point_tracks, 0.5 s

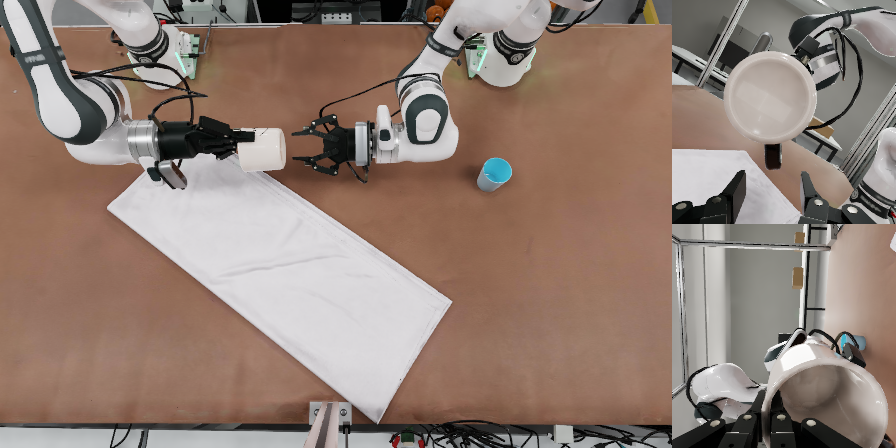R -175 -172 808, 100 -2 -1, 2 36 93, 8. L -89 -177 911, -100 2 2, -2 -98 -20, 49. Camera 1047, -1 -32 -95
0: (189.9, 140.1, 0.809)
1: (247.5, 134.6, 0.795)
2: (250.6, 142.4, 0.821)
10: (349.6, 145.0, 0.909)
11: (296.3, 130.6, 0.904)
12: (297.5, 161.4, 0.918)

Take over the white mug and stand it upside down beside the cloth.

0: (188.3, 136.1, 0.807)
1: (246.6, 131.9, 0.796)
2: (248.8, 137.5, 0.815)
10: (348.7, 145.0, 0.910)
11: (295.4, 130.6, 0.905)
12: (296.7, 161.5, 0.918)
